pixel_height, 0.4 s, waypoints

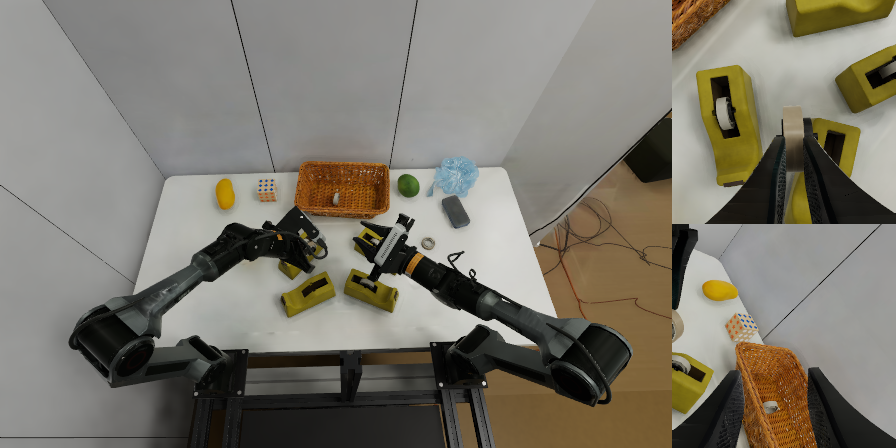R 49 697 399, -75 13 65, 41 -67 61, 35. L -91 768 398, 41 84 36, 68 -1 -74, 10. Camera 974, -1 86 52, 100 2 0

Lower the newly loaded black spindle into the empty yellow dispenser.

R373236272494504494499 L306278129495531511490
